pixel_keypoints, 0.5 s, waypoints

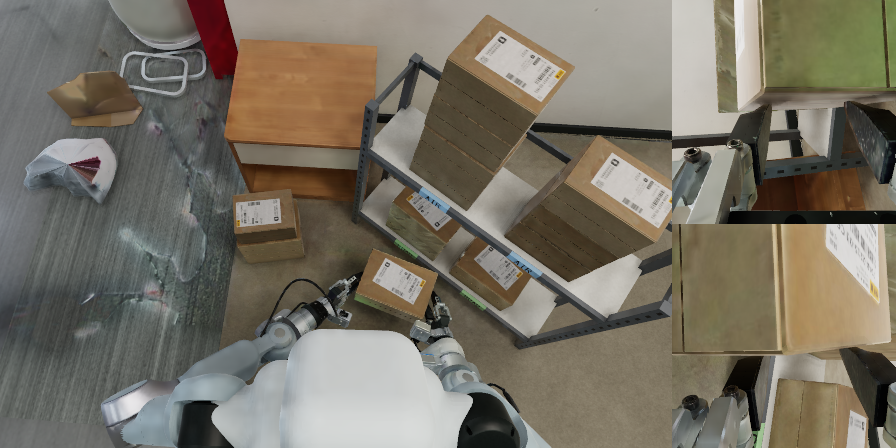R 262 210 1276, -7 -60 80, 22 -79 -57, 47. L 65 155 1295, 72 -48 49, -14 60 79, 47. Camera 1519, 1 -34 -94

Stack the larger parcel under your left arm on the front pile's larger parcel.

R649683445637642453650616446 L542612462574592456581577459
